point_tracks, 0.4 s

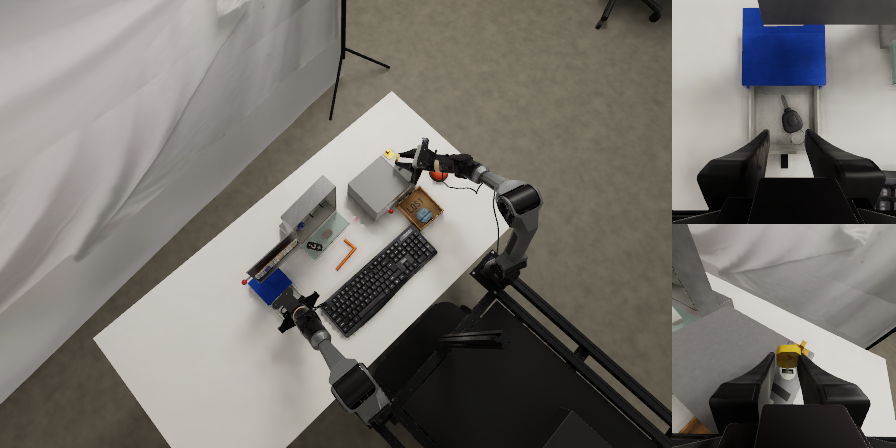R 223 -224 1413, -80 -19 57, 30 -95 12, 25. L -135 277 1356, -26 2 97, 71 -68 20, 42. Camera 1434, -1 -28 -96
0: (433.1, 162.6, 1.345)
1: (398.7, 165.2, 1.411)
2: (402.5, 153.1, 1.416)
10: (301.5, 314.7, 1.240)
11: (302.0, 300.8, 1.362)
12: (288.3, 314.3, 1.350)

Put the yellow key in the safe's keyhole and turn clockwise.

0: (433.0, 160.8, 1.354)
1: (399.0, 163.7, 1.419)
2: (401.7, 154.8, 1.427)
10: (301.4, 314.8, 1.240)
11: (302.1, 300.7, 1.363)
12: (288.2, 314.4, 1.350)
